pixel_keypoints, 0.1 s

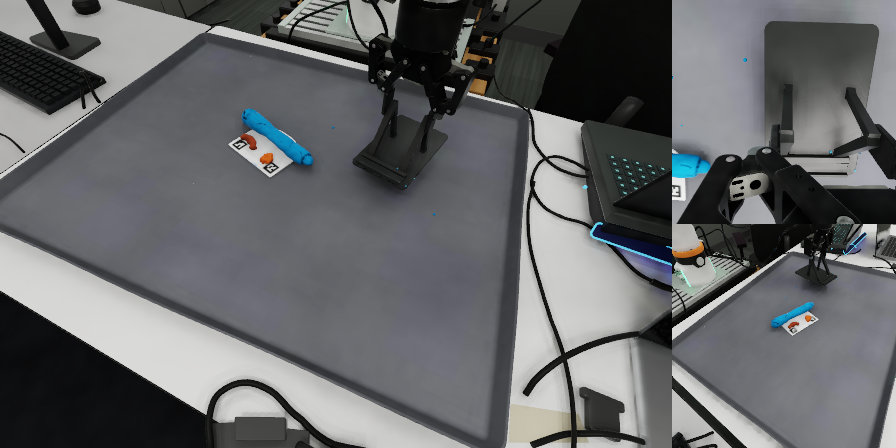R 108 -159 483, 0 57 82, 80 49 -33, 69. Camera 414, 2 -56 -83

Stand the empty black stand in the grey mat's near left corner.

R617200515577319497606335528
